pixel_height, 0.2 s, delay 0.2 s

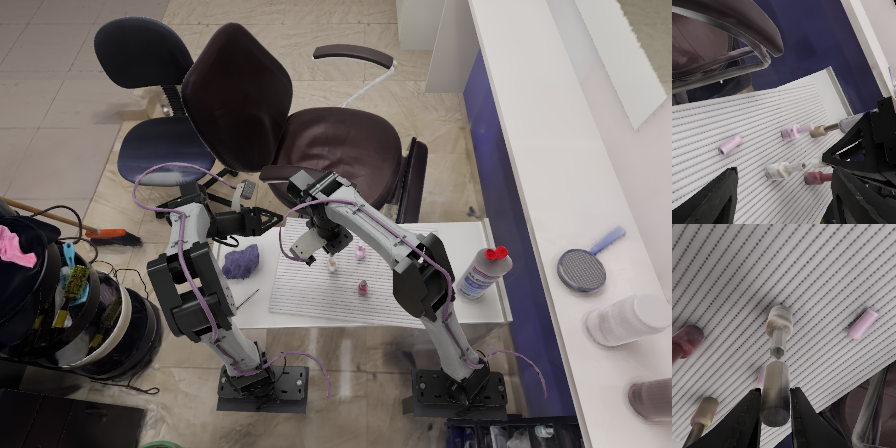R -29 837 389, 2 100 -1, -62 2 78, 15. L -171 791 445, 84 42 35, 54 -72 -43, 51. Camera 974, -2 88 48, 100 2 0

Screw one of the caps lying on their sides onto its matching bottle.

R331248131501500501485 L273218184499500500501
